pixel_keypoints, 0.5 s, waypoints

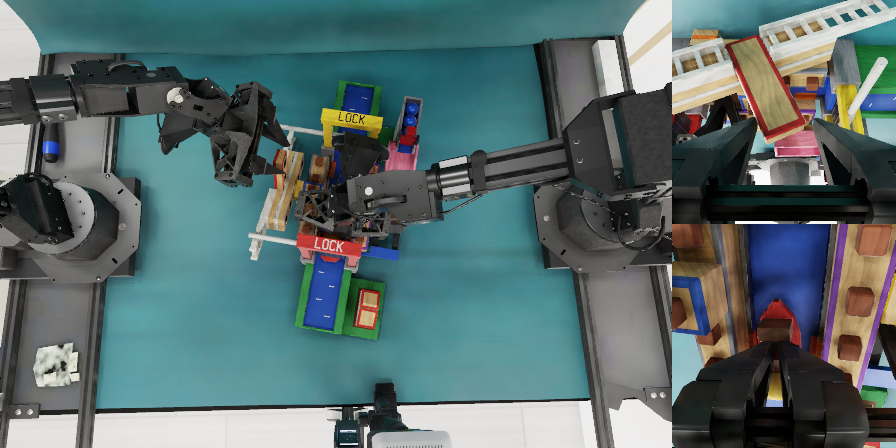R -2 1 751, -17 17 97, 97 21 14, 0. L -94 -110 684, 51 26 82, 17 -96 21, 43. Camera 800, 0 -21 -98

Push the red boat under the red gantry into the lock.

R516466507500462509510466509 L389347500446370501438428499
